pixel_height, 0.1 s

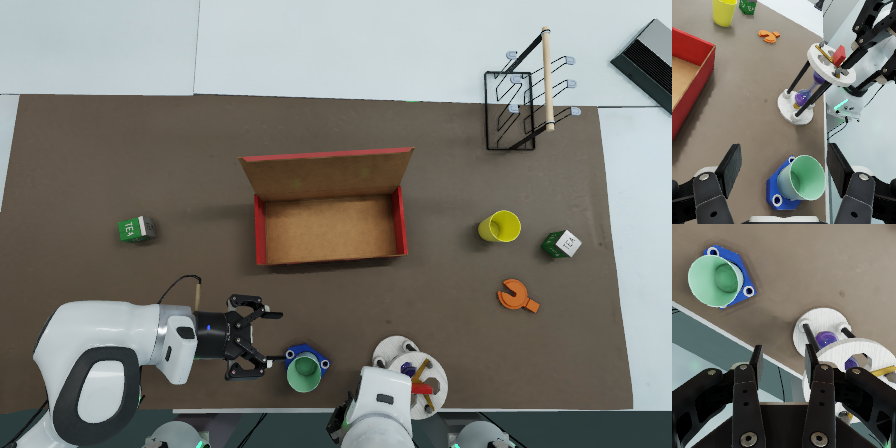R 63 640 -207, 2 100 1, 84 -2 55, 40. L -87 661 -117, 83 55 -12, 14 -41 -90, 77. Camera 882, 2 99 15, 100 -2 0

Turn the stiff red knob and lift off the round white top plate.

R378400253498481502501 L301332211505510488499
